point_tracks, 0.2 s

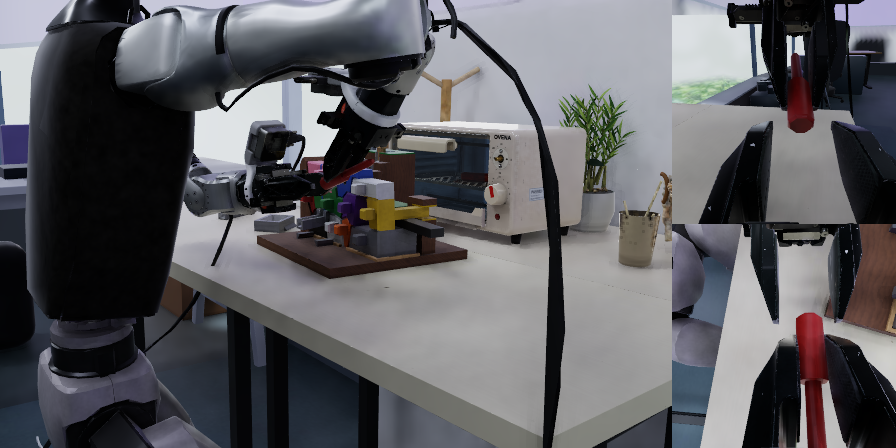R -1 -60 807, -43 71 56, 69 -15 71, 15. L -22 -47 829, 72 -1 -70, -69 14 -71, 33. Camera 236, 0 -98 -19
0: (383.4, 89.5, 0.739)
1: (325.2, 174.4, 0.794)
2: (345.6, 171.7, 0.819)
10: (255.0, 190.0, 0.912)
11: (302.2, 187.5, 0.810)
12: (333.3, 182.9, 0.847)

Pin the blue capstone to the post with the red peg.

0: (383.4, 89.6, 0.739)
1: (329.7, 174.0, 0.799)
2: (341.4, 172.4, 0.814)
10: (257.4, 189.5, 0.909)
11: (305.5, 186.9, 0.807)
12: (336.6, 182.2, 0.845)
